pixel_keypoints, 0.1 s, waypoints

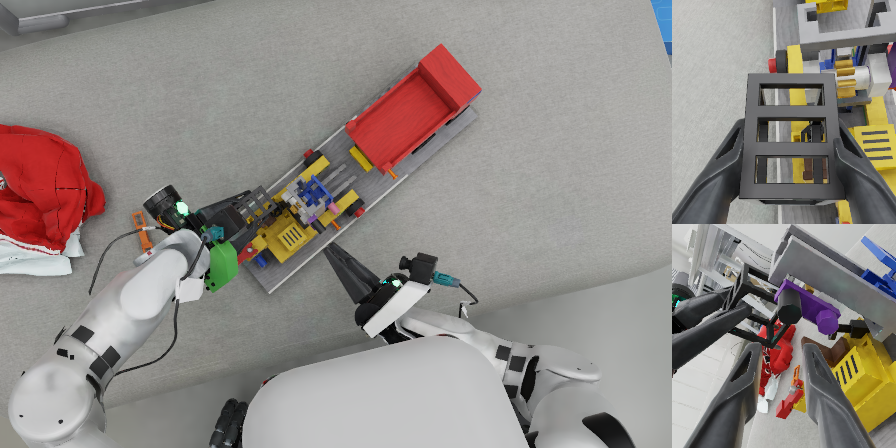R 3 36 905, -65 -75 5, 36 -26 90, 19. L -104 -19 885, 62 -52 59, 60 79 6, 34. Camera 1023, 1 -9 -100

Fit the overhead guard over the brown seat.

R564649500496550498508535502 L355555508432487504422469509
